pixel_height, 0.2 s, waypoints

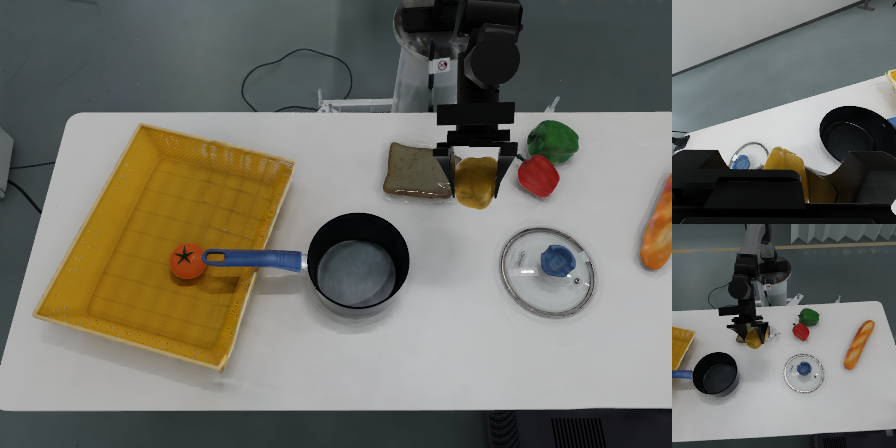R 213 646 344, 2 57 -82, -95 26 16, 55. Camera 853, 0 91 41, 100 0 0

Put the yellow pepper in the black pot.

R380242187474524491460
